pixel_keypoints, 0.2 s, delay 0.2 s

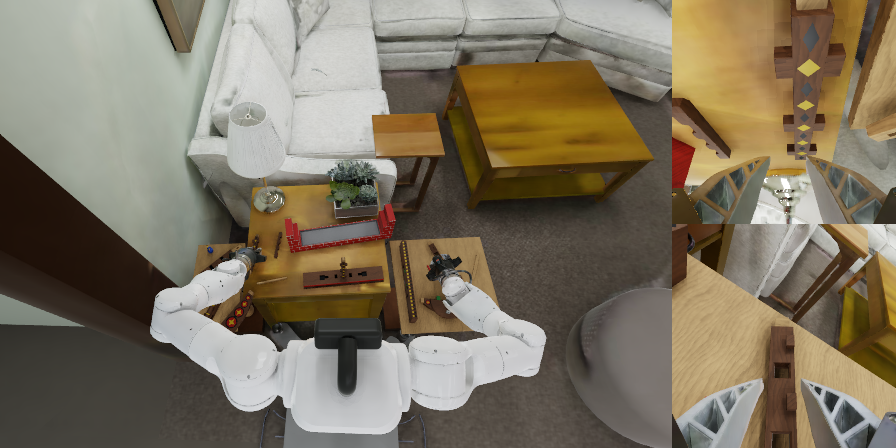R 428 147 1459, 3 -36 93, 83 -51 -23, 35. L -342 103 1482, 9 -27 96, -99 -9 7, 27. Camera 1389, -1 -50 -87

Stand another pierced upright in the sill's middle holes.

R610574500598557499608549501 L409551501413535501422535502
